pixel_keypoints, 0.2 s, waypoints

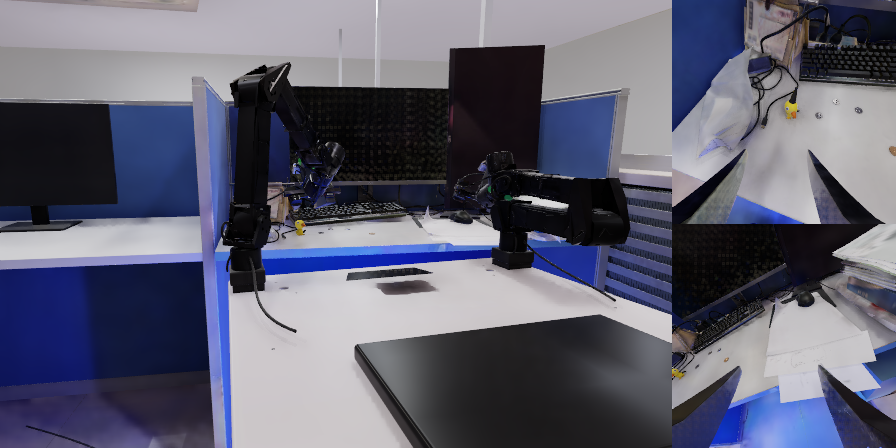R 392 -57 1217, -7 13 99, 93 36 1, 86. L -90 -52 1256, -34 45 82, 90 -9 43, 66. Camera 293, 0 -98 -19

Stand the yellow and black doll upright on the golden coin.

L486438524484470519461473519
